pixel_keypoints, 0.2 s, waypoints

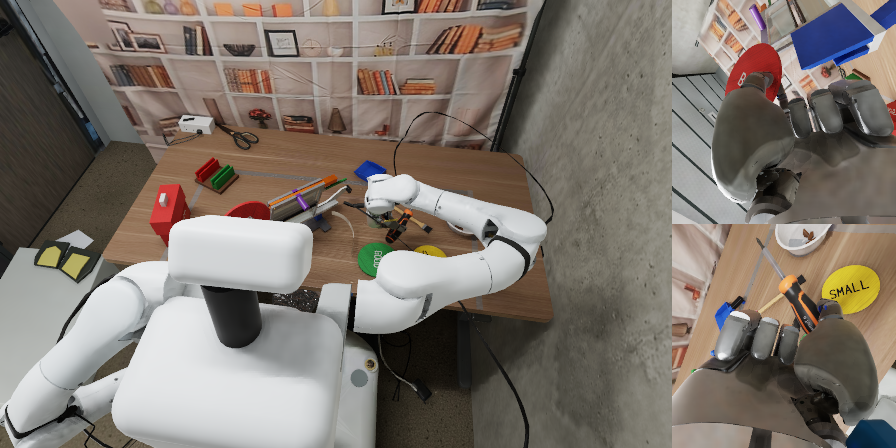R 199 6 1222, 84 12 54, 50 23 -83, 34, tips -65 -144 231, -62 -189 232, -31 -148 132, -10 -150 128, 9 -157 121. L -269 39 1060, 77 -47 44, -64 -57 52, 4, tips -52 163 212, -54 177 214, -28 156 122, -8 158 118, 12 163 109. Camera 1106, 0 -61 -79

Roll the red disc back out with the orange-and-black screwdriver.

R525504494552504490556506514 L354549479394515492397520497t500500500m500500500
